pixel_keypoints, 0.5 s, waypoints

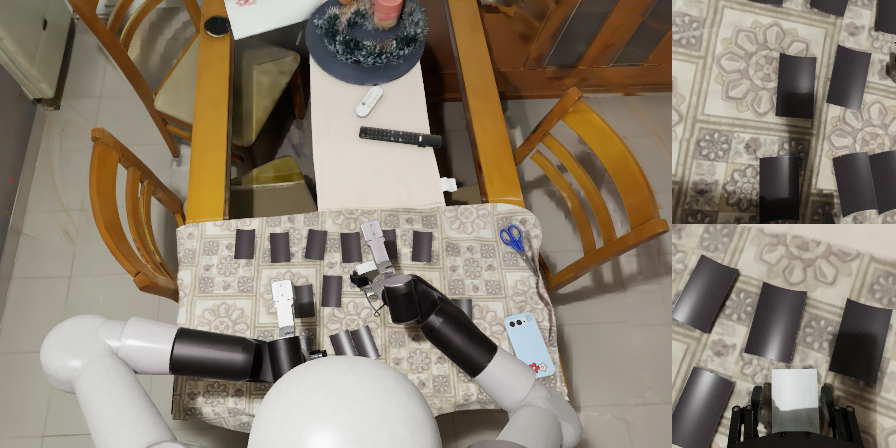R 79 116 1263, -19 -13 97, 95 -27 15, 56. L -70 295 1143, 6 21 98, 98 -21 -1, 63. Camera 1243, 0 -38 -92

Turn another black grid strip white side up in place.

R553594479514582472549570484 L465708513487699515447710508
